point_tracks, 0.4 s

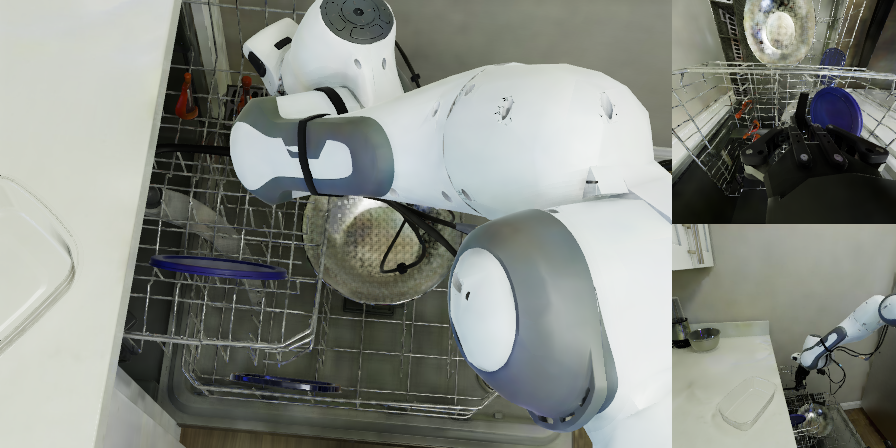R -76 -86 1128, -28 31 91, -6 94 -33, 18. Camera 852, 4 -34 -94
0: (299.1, 116.7, 1.018)
1: (277.6, 142.4, 1.134)
2: (275.3, 169.9, 1.121)

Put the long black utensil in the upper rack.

0: (274.4, 122.6, 1.063)
1: (258.6, 153.9, 1.177)
2: (257.0, 167.8, 1.170)
